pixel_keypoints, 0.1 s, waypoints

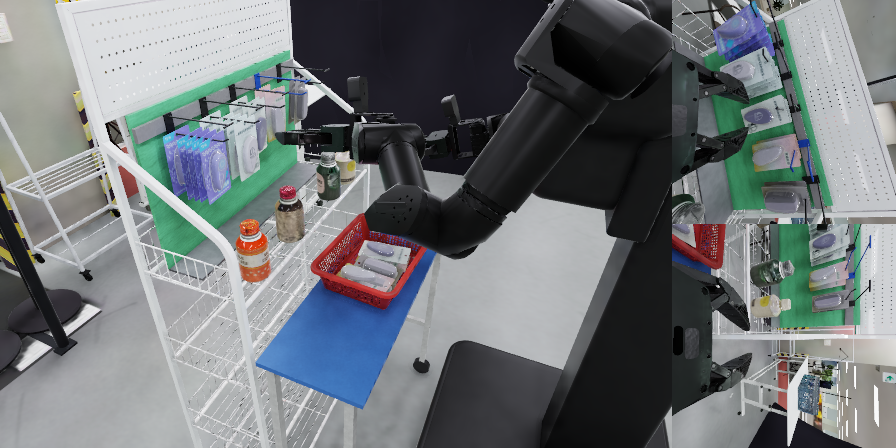R 179 -223 1329, -86 3 50, 42 -49 76, 56. L -124 -207 1047, -91 -11 40, 41 -25 87, 47. Camera 618, 0 -84 -54

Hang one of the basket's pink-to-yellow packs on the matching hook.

R599381500556394502563382497 L509373481470371487455374494
